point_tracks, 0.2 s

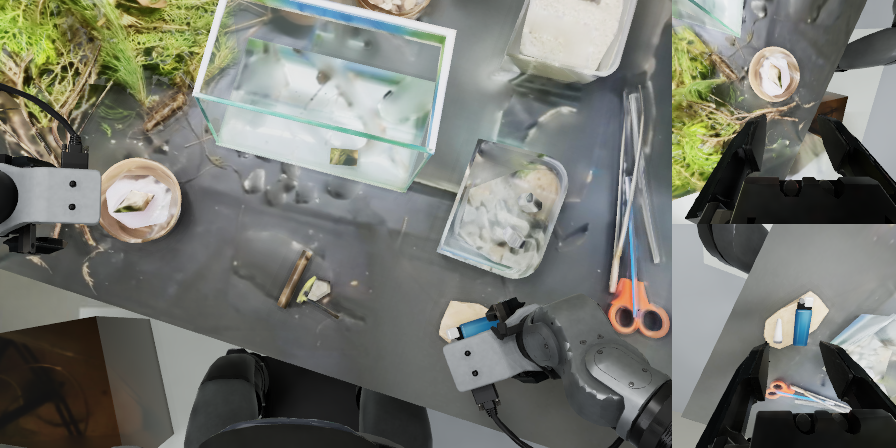R 186 130 760, -9 21 97, -34 -92 16, 54. L -276 -11 689, 18 10 98, 1 99 -11, 55. Camera 850, 5 -15 -99
0: (547.0, 337.0, 0.643)
1: (517.5, 374.0, 0.754)
2: (492.0, 310.4, 0.766)
10: (-22.6, 195.2, 0.571)
11: (59.1, 249.8, 0.685)
12: (61.4, 175.9, 0.693)

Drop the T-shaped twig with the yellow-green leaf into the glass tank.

0: (546.5, 335.6, 0.641)
1: (517.0, 373.2, 0.752)
2: (490.7, 308.5, 0.764)
10: (-22.3, 195.2, 0.572)
11: (59.3, 250.0, 0.685)
12: (61.4, 175.6, 0.693)
